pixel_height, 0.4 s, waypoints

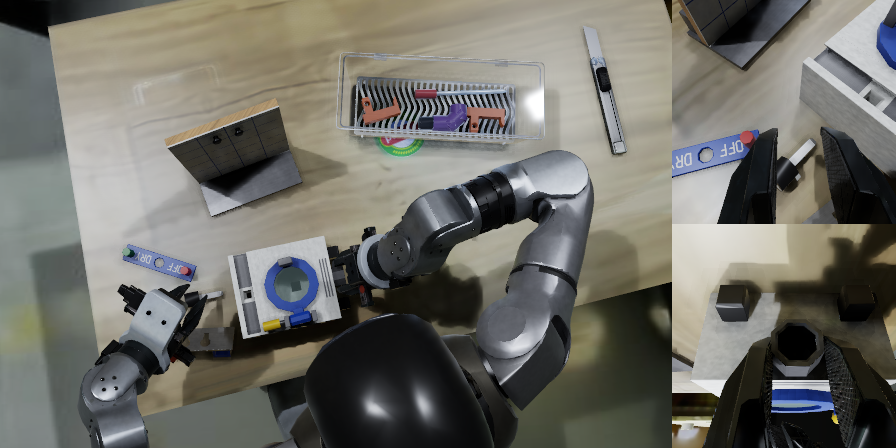R 5 882 80, -49 86 -11, 21 0 -98, 26. L -182 848 52, 40 62 68, 85 3 -53, 23. Camera 931, 0 99 17, 100 0 0

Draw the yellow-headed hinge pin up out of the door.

R340275048500500500474 L223312093491554505500
